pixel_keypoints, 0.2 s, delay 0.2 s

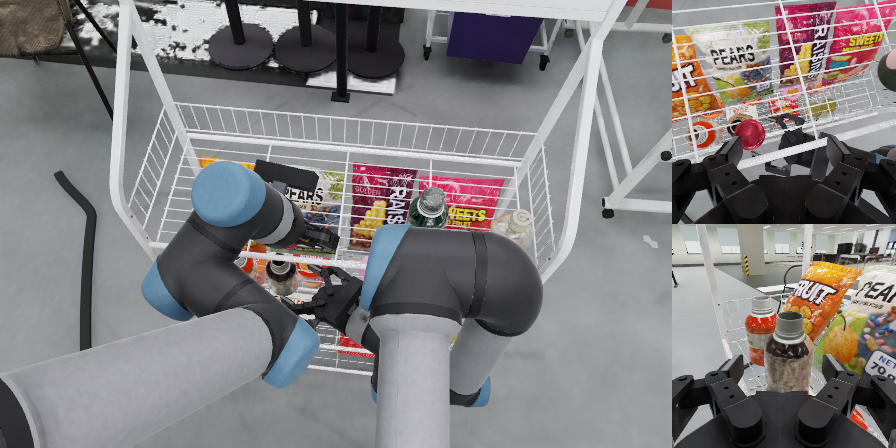R -79 123 1041, -77 -39 51, 60 -70 38, 80. L -54 23 840, 25 21 95, 93 23 -30, 85. Camera 1071, -1 -47 -88

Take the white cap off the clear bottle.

R516640466453626467487568470 L442513492504540485447510497
